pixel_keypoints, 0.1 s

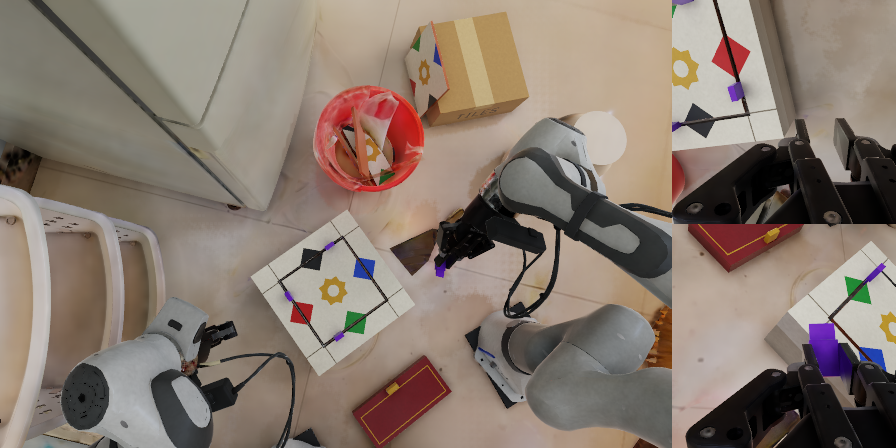R 226 77 906, -45 70 55, -88 -25 -41, 21. L -215 202 814, 18 3 98, -91 37 16, 24. Camera 1100, 5 -12 -99

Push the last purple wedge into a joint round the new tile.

R628495505593557493588557497 L353683500377665499395655501
